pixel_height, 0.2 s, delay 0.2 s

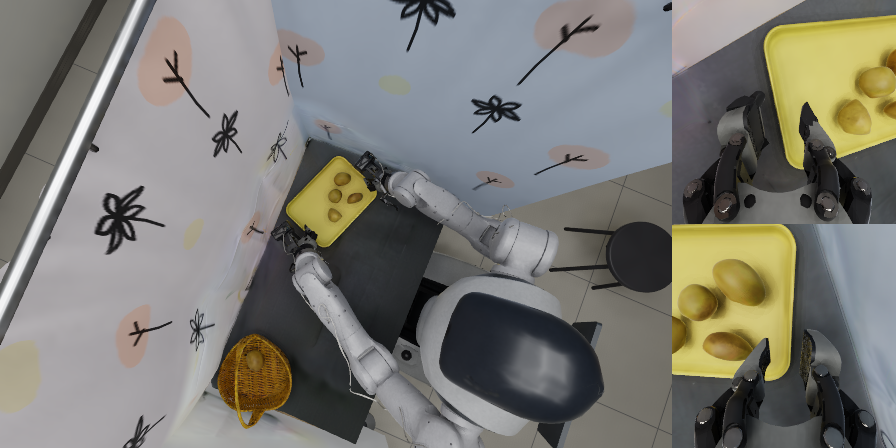R 122 1294 310, -47 82 34, 66 6 75, 31. L -114 1288 115, -20 76 62, 79 -25 56, 31. Camera 1371, 0 99 11, 100 0 0

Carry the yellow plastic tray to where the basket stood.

done
